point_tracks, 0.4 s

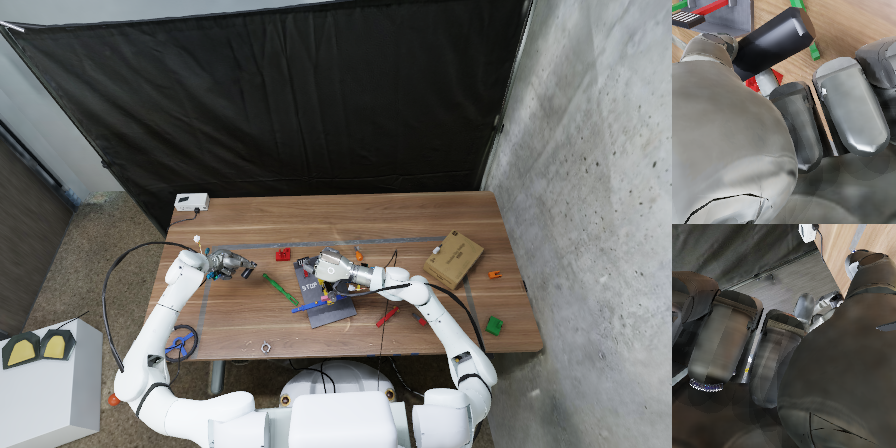R -65 126 1250, -36 -26 90, 83 35 43, 37, tips -44 -142 232, -41 -187 234, -13 -144 130, 6 -146 130, 25 -150 123. L -298 148 1346, 79 39 46, -49 -4 87, 21, tips -34 147 234, -35 177 234, -12 143 138, 9 144 134, 28 149 125. Camera 1391, -2 -56 -83
0: (328.5, 276.6, 1.143)
1: (308.6, 259.9, 1.238)
2: (323.4, 265.2, 1.263)
3: (-0.044, -0.142, 0.232)
4: (-0.041, -0.187, 0.234)
5: (-0.013, -0.144, 0.130)
6: (0.006, -0.146, 0.130)
7: (0.025, -0.150, 0.123)
10: (219.5, 253.9, 1.290)
11: (249.6, 265.3, 1.364)
12: (253.1, 266.9, 1.328)
13: (-0.034, 0.147, 0.234)
14: (-0.035, 0.177, 0.234)
15: (-0.012, 0.143, 0.138)
16: (0.009, 0.144, 0.134)
17: (0.028, 0.149, 0.125)

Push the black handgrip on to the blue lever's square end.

0: (317.0, 277.0, 1.121)
1: (294.0, 261.5, 1.211)
2: (309.5, 267.1, 1.240)
3: (-0.043, -0.142, 0.232)
10: (221.1, 252.2, 1.274)
11: (254.5, 263.4, 1.325)
12: (255.5, 264.0, 1.306)
